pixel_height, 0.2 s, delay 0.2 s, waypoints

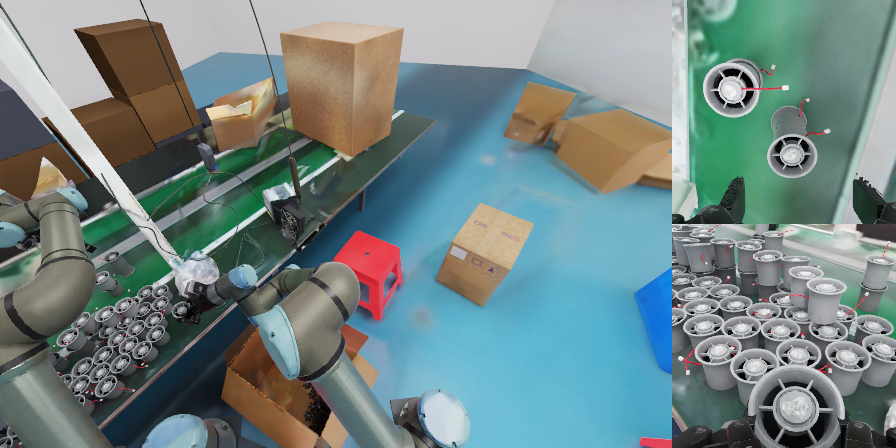R -545 867 423, -83 55 -10, -13 -2 99, 50. L -950 761 639, 13 97 22, -87 0 50, 77. Camera 970, -2 72 69, 100 2 0

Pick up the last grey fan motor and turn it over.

R185308133496508536460 L087246209501501500499
